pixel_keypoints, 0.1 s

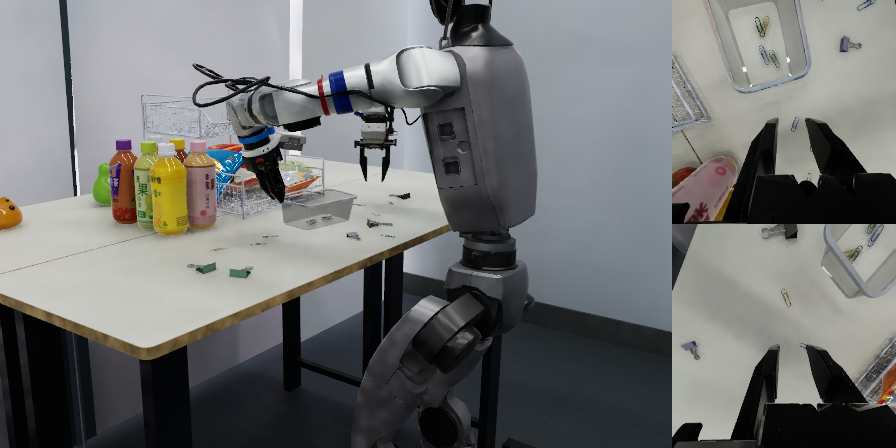R 82 -101 1519, -3 100 -2, -100 -2 9, 31. L -110 -52 1307, 29 87 40, 51 22 -83, 31. Camera 351, 0 -97 -25

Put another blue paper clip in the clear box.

R544351506557435512531434510 L417378499443474493431465498
